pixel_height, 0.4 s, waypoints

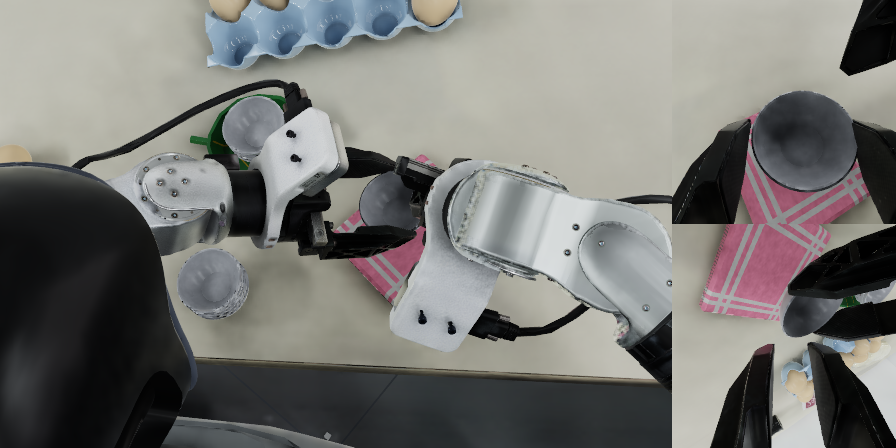R -78 619 280, -36 81 45, -82 -51 25, 19. L -116 647 298, 84 52 17, 21 -2 -98, 56. Camera 727, -22 89 39, 97 24 0

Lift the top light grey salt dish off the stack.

R439202108500500500501 L395195085502500499489
